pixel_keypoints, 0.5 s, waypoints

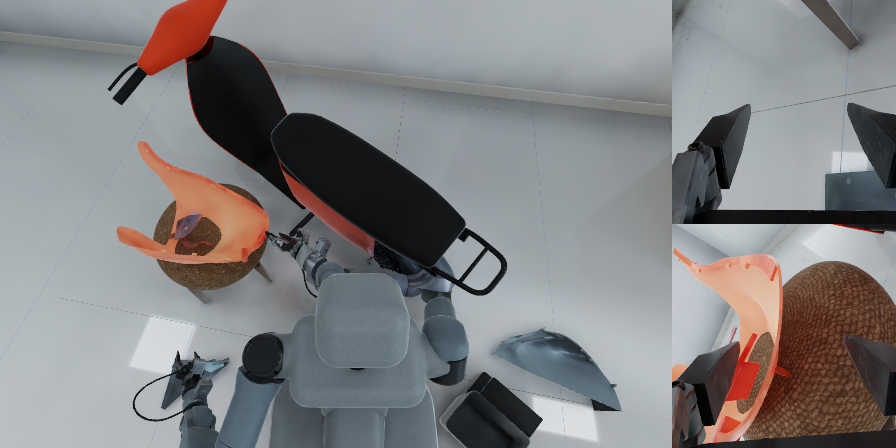R -227 34 1247, -72 -45 53, 55 10 83, 70. L -558 482 1273, -46 -44 77, 73 30 61, 62. Camera 1587, -2 -47 -88

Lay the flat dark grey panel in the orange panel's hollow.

R460538500429513496448515504 L392771600389737590376728581
